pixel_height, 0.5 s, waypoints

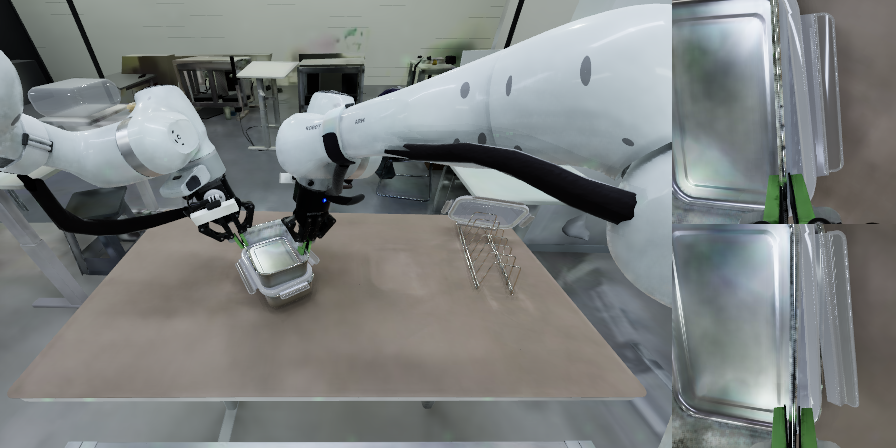R -64 448 500, -20 97 -13, 84 24 49, 6. L -213 446 517, 30 95 -7, -84 23 -49, 6. Camera 566, 2 60 80, 100 -3 0

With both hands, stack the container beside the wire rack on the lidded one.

R303249114500500501521 L245242117500500499521
